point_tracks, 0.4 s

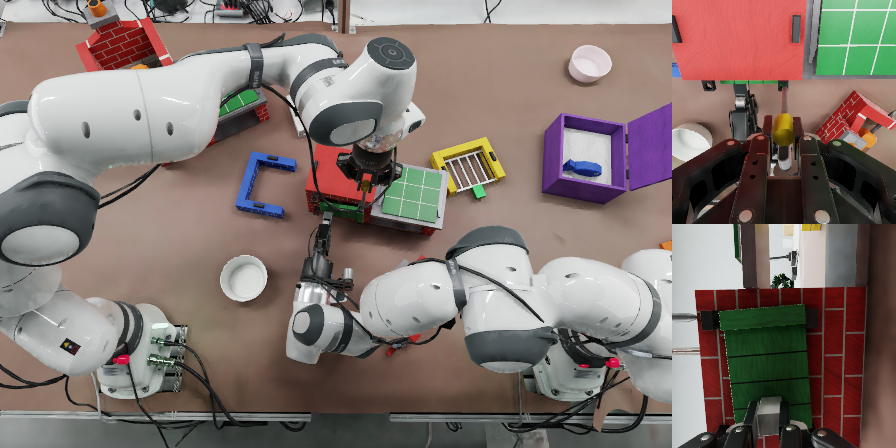R -22 -15 1034, 17 -93 33, 3 34 94, 19. L 64 -82 868, -3 44 90, 98 20 -6, 19. Camera 1063, 0 -32 -95
0: (318.7, 262.9, 0.995)
1: (326.9, 215.4, 1.016)
2: (327.7, 220.7, 1.052)
10: (372.0, 152.7, 0.761)
11: (374.4, 187.8, 0.867)
12: (356.8, 184.4, 0.870)

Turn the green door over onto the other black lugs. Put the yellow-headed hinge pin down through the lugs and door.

0: (318.3, 262.4, 0.994)
1: (327.0, 216.2, 1.023)
2: (327.4, 218.8, 1.042)
10: (371.5, 151.6, 0.754)
11: (369.6, 188.4, 0.858)
12: (360.3, 186.6, 0.860)
